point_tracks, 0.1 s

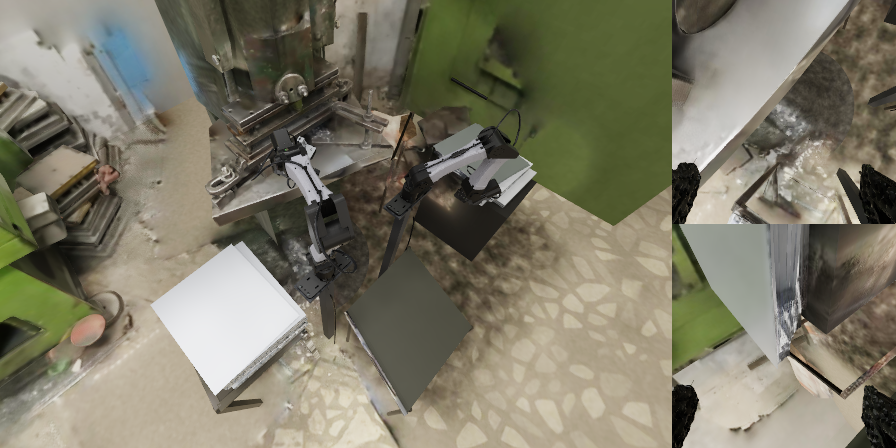R 615 -189 1501, 18 -45 88, -53 70 47, 93. L -125 -169 1104, 4 1 100, 92 40 -4, 93. Camera 1358, 0 -53 -85
0: (472.6, 192.7, 1.396)
1: (476.5, 174.1, 1.475)
2: (459.0, 192.5, 1.527)
10: (293.5, 168.4, 0.984)
11: (314.6, 181.2, 1.101)
12: (284.7, 168.3, 1.106)

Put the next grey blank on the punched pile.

done
